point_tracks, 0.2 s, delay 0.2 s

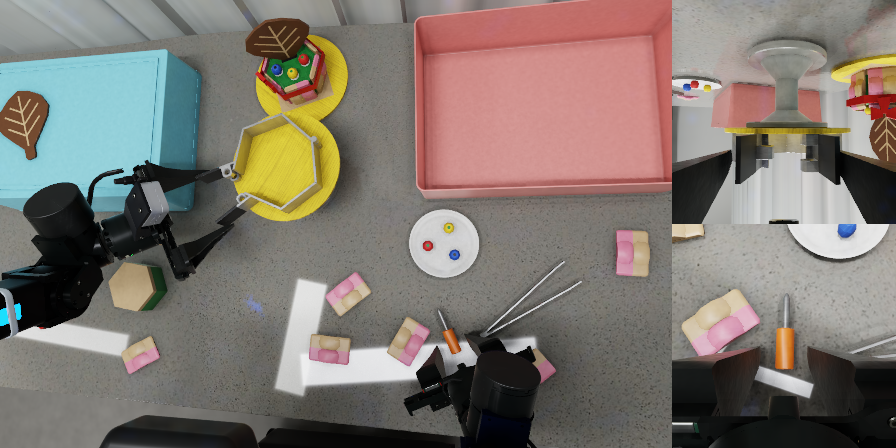R 165 171 676, -1 -31 95, 90 -42 -13, 41. L -168 -31 666, 90 -38 24, -43 -88 21, 83. Camera 726, -21 -13 -97
0: (477.9, 402.7, 0.562)
1: (433.4, 354.4, 0.680)
2: (473.6, 337.5, 0.672)
10: (127.9, 234.6, 0.637)
11: (200.9, 169.7, 0.677)
12: (228.6, 234.3, 0.655)

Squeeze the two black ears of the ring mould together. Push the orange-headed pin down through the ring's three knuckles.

0: (477.9, 402.7, 0.562)
1: (433.6, 354.3, 0.680)
2: (473.4, 337.6, 0.672)
10: (127.6, 233.6, 0.638)
11: (199.6, 167.9, 0.678)
12: (228.5, 232.6, 0.657)
